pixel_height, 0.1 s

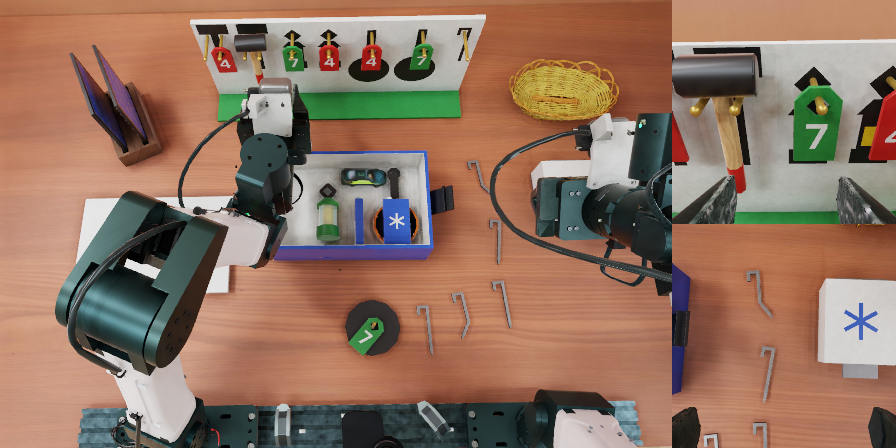R 283 579 226, -2 87 50, 100 0 4, 81. L -95 647 424, 1 10 99, 100 1 -1, 49. Camera 795, -1 95 32, 100 1 0

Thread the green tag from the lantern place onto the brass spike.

R569198216500500500499 L289087155503498499506
